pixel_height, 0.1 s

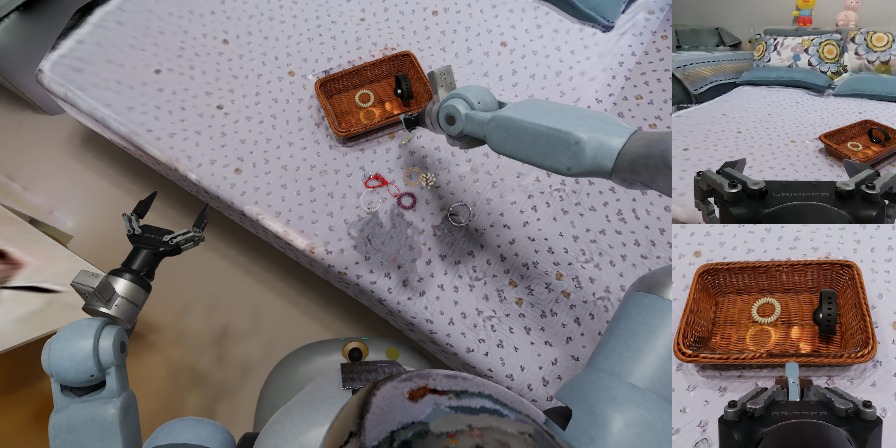R 176 818 556, -19 84 51, 94 0 35, 11. L -286 662 283, 25 26 93, 97 -3 -25, 104. Camera 926, 0 94 33, 100 0 0

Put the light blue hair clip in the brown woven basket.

R401108110502500501489
